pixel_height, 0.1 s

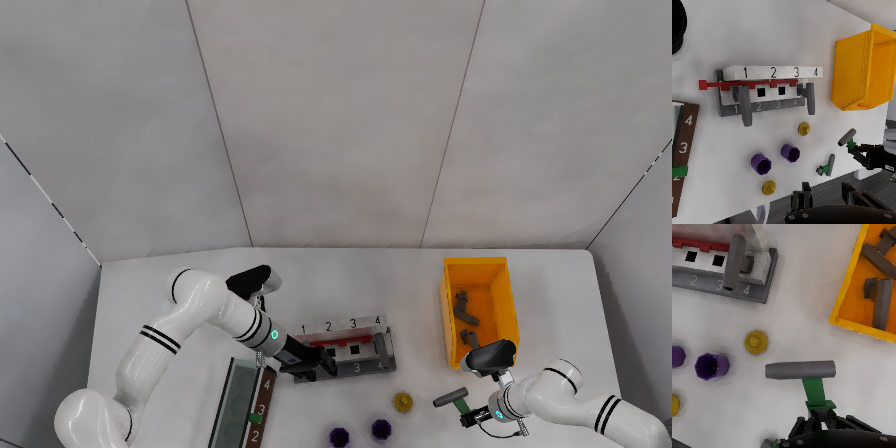R 269 1271 259, -19 98 5, 91 16 38, 14. L -26 1096 303, 54 83 -13, 84 -53 7, 33. Camera 1359, 0 88 48, 100 0 0

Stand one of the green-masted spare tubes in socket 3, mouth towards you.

R458413099504492510486 L320369247503498488501
